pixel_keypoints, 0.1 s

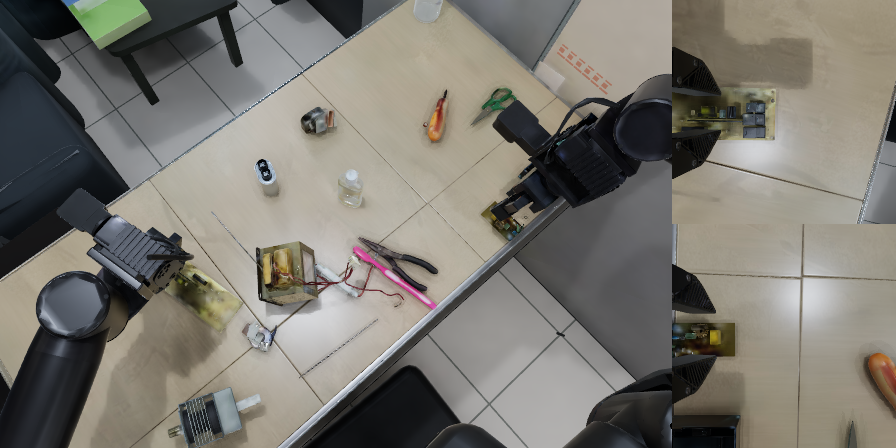R 312 -37 888, -10 21 97, 76 -62 21, 39. L -292 83 842, -15 22 96, 58 -77 26, 32. Camera 904, 0 -33 -95

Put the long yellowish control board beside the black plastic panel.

R705438483658483485682451486 L312569490337565490319598492
